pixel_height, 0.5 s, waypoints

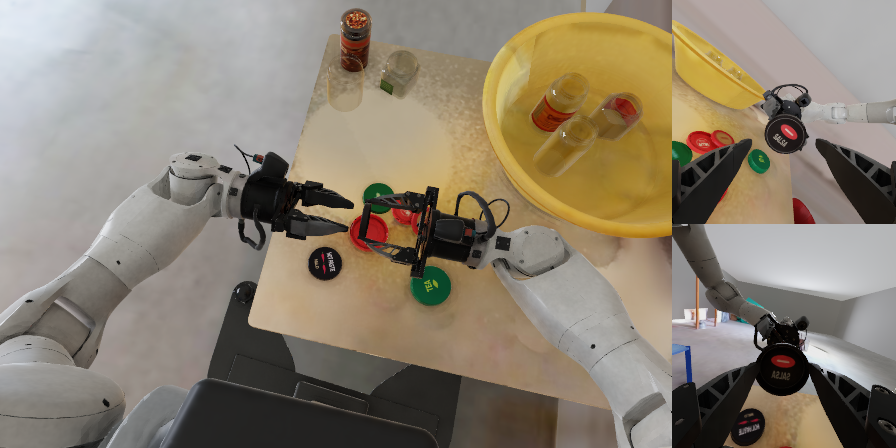R 56 690 245, -98 0 21, 20 -17 96, 59. L 10 689 255, 98 -1 -21, -17 -67 -73, 78. Camera 860, 0 94 33, 100 0 0

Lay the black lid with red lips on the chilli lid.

R371223170500500500489 L361223171499500495489
